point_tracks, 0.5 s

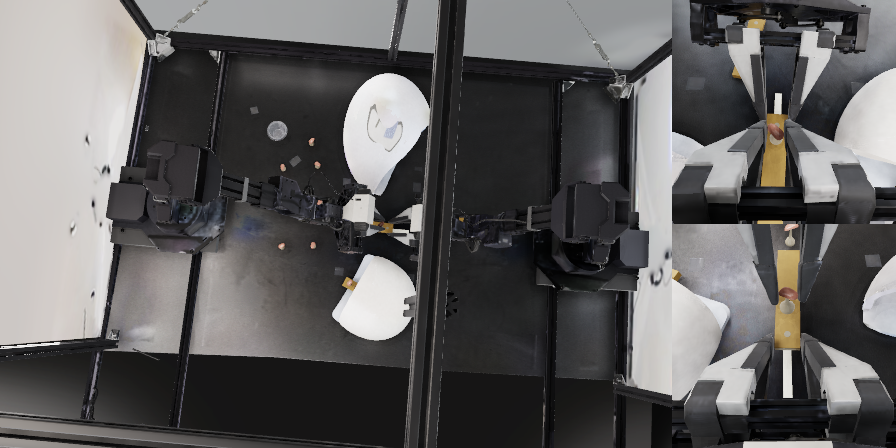R 131 10 1463, -79 0 61, 10 -99 13, 23. L 101 0 1423, 77 16 61, -8 98 -16, 13. Camera 1488, -1 -15 -99
0: (437.8, 228.2, 1.389)
1: (391.4, 237.2, 1.460)
2: (393.0, 219.2, 1.466)
10: (339.9, 215.0, 1.349)
11: (380.0, 231.2, 1.420)
12: (381.1, 216.9, 1.425)

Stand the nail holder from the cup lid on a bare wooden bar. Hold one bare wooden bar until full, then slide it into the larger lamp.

0: (437.8, 228.2, 1.389)
1: (391.8, 232.4, 1.462)
2: (392.5, 224.0, 1.464)
10: (346.8, 216.4, 1.363)
11: (386.5, 229.0, 1.435)
12: (387.0, 220.4, 1.438)
